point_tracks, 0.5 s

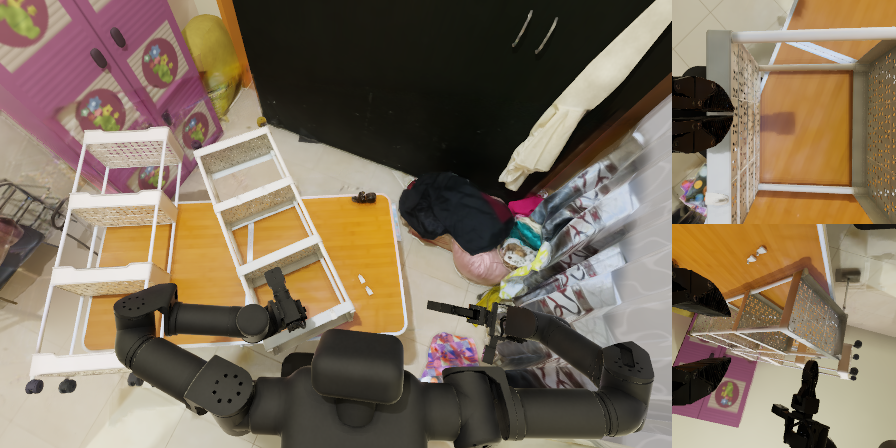R 293 251 1132, -93 -15 34, -30 -24 -92, 46. L -130 304 1156, -2 37 93, 91 -39 17, 3. Camera 1427, 1 -39 -92
0: (472.2, 314.4, 1.092)
1: (431.6, 305.8, 1.163)
2: (430.4, 305.1, 1.102)
10: (291.0, 315.1, 1.045)
11: (298.2, 319.1, 1.158)
12: (291.3, 322.3, 1.154)

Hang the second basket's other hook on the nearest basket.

0: (472.1, 314.4, 1.092)
1: (431.6, 305.9, 1.163)
2: (430.4, 305.1, 1.102)
10: (294.2, 323.7, 1.046)
11: (300.5, 327.4, 1.158)
12: (294.6, 330.2, 1.155)
